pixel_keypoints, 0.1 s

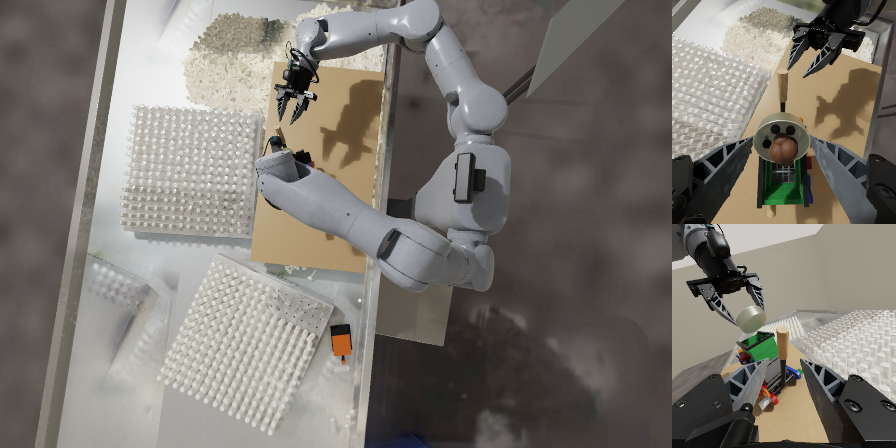R -152 -318 939, -35 93 9, -87 -36 35, 39. L -142 -178 876, -12 -33 93, 95 -30 2, 66. Camera 1167, 0 -7 -100

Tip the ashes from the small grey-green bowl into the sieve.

R464288501459349499442341502 L449417503459403502443410503
